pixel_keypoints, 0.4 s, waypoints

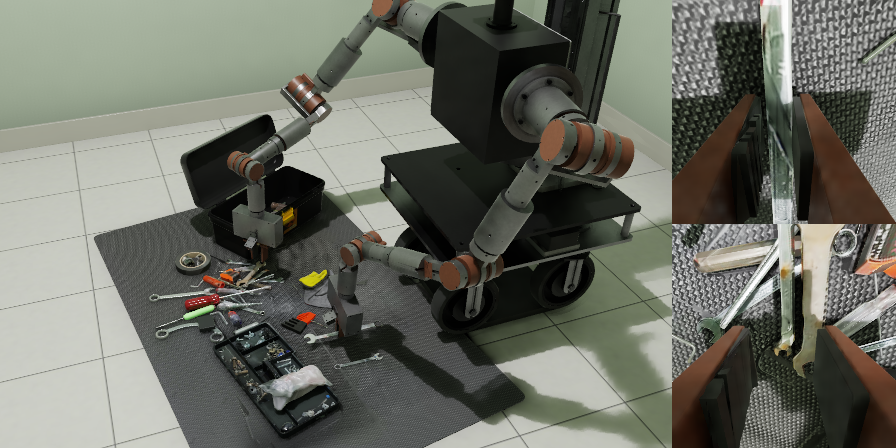R -227 91 2162, -1 84 55, -88 -27 39, 25. L 16 286 1967, -6 74 67, -33 -65 68, 12. Camera 1381, 0 -83 -56

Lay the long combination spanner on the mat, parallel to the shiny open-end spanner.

R418494507425546508416541506 L511618504507658502509665507
